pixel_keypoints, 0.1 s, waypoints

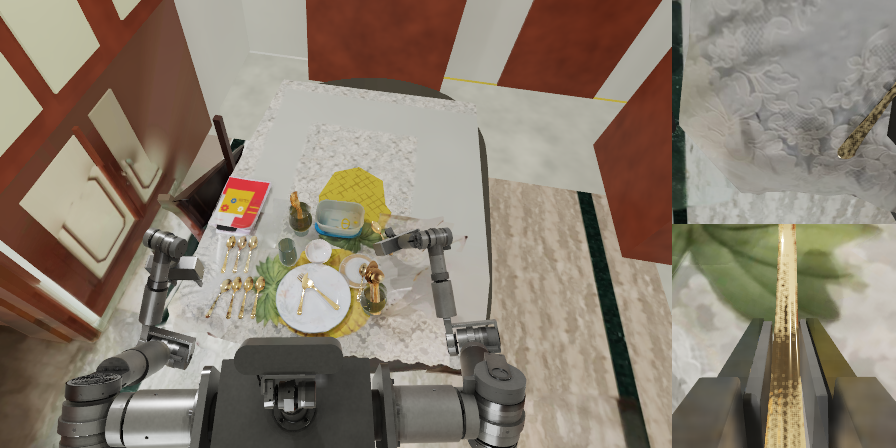R 186 73 1462, -23 8 97, 91 -33 25, 9. L -499 200 1312, -1 54 84, 100 2 -1, 80. Camera 1316, 3 -55 -83

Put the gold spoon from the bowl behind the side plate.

R566531510551535510556532508 L341566500367590500338589500
